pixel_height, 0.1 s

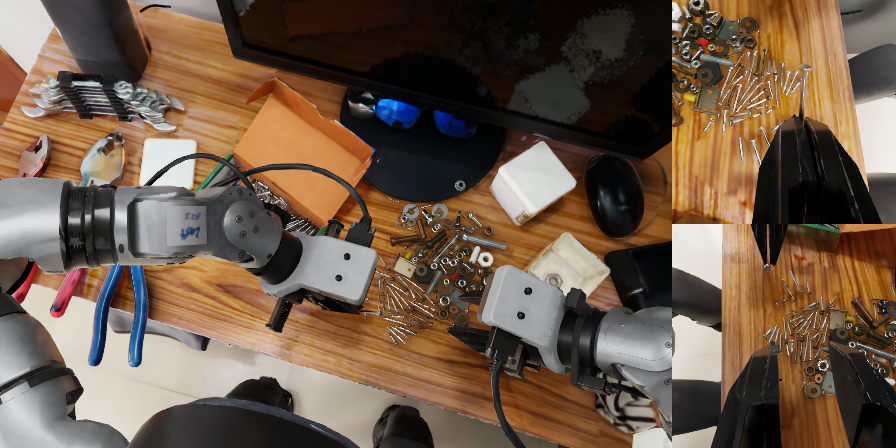R 121 556 73, -68 69 25, 36 2 93, 27. L 17 596 88, 63 72 -30, -35 -8 -93, 1. Camera 669, 0 96 28, 100 0 0

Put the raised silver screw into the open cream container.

R420321122510508523502 L368313089498509477499
